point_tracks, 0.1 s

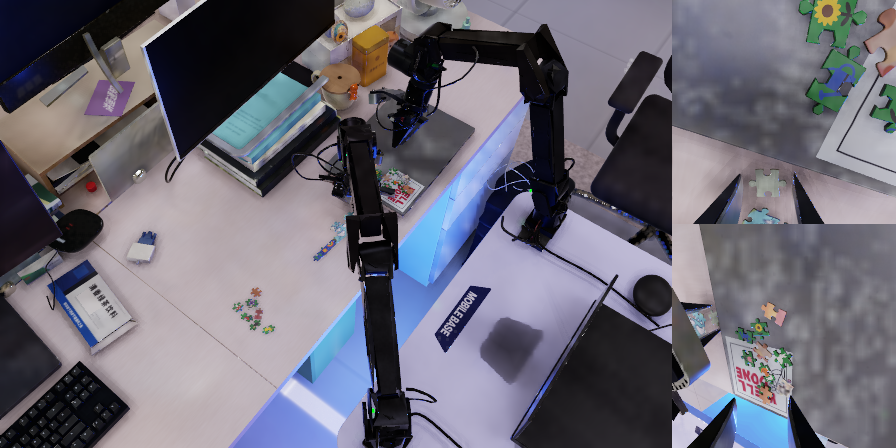R 143 -186 1462, -30 81 50, 54 -29 79, 29. L 46 -49 1470, 3 45 89, 96 23 -15, 29. Camera 1219, 0 -55 -84
0: (418.9, 92.9, 1.402)
1: (394.5, 143.5, 1.443)
2: (404.4, 139.4, 1.482)
10: (356.6, 175.1, 1.363)
11: (366.9, 205.0, 1.467)
12: (346.0, 200.0, 1.474)

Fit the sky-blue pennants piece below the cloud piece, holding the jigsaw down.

0: (419.0, 92.9, 1.402)
1: (394.4, 143.6, 1.443)
2: (404.5, 139.4, 1.482)
10: (356.6, 175.1, 1.363)
11: (366.8, 204.9, 1.467)
12: (346.1, 200.0, 1.474)
